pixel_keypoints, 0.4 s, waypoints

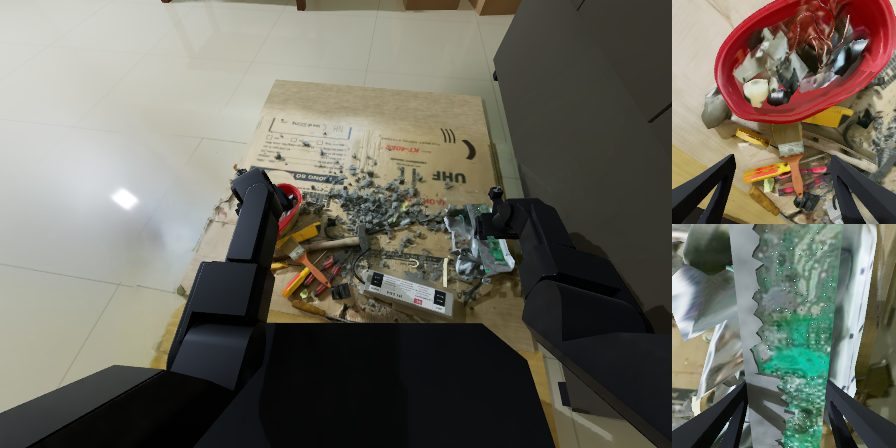R 446 32 754, 7 38 92, 100 -2 -7, 61. L -173 -15 679, -2 36 93, 82 -53 22, 77. Base. Camera 745, -1 -50 -86

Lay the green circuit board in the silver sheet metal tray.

R669495520636520516660519516 L423460501450479499421505501 B500500500
